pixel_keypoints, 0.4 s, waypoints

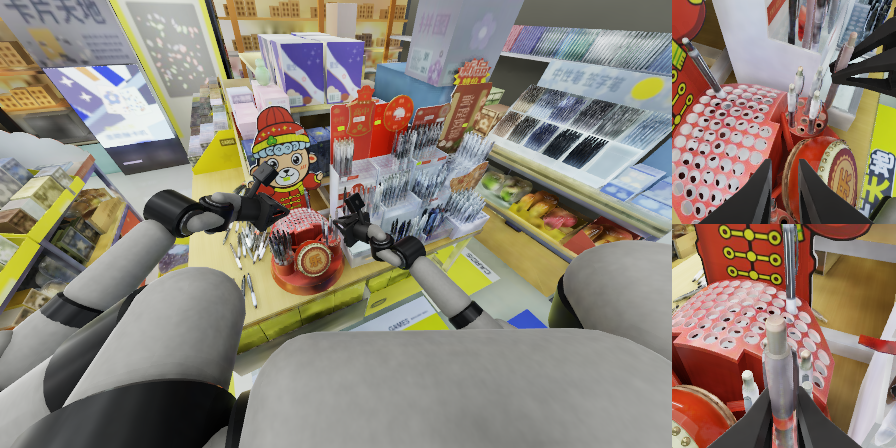R 4 -7 662, -70 -26 67, 69 -50 52, 12. L -138 -34 562, 58 0 81, 70 52 -50, 14. Base. Camera 676, 2 -71 -71

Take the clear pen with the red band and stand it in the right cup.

R531515512499502516503496507 L406477500451484503446477496 B500500500
